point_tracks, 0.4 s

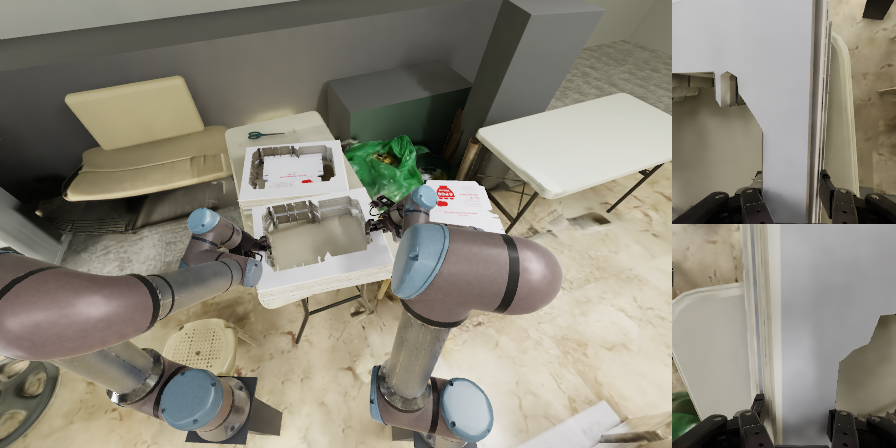R 144 30 1085, -38 34 86, -92 -5 -38, 53. L -268 110 1038, 32 38 86, -91 38 17, 52. Camera 958, -2 -62 -79
0: (390.8, 220.6, 0.982)
1: (381.9, 232.1, 1.099)
2: (365.3, 231.3, 1.071)
10: (242.7, 243.3, 0.934)
11: (254.2, 257.5, 1.044)
12: (271.2, 250.4, 1.032)

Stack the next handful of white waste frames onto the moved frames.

0: (390.9, 220.9, 0.984)
1: (377.4, 232.1, 1.093)
2: (370.0, 231.8, 1.080)
10: (242.7, 243.0, 0.933)
11: (259.0, 255.1, 1.040)
12: (266.6, 251.8, 1.034)
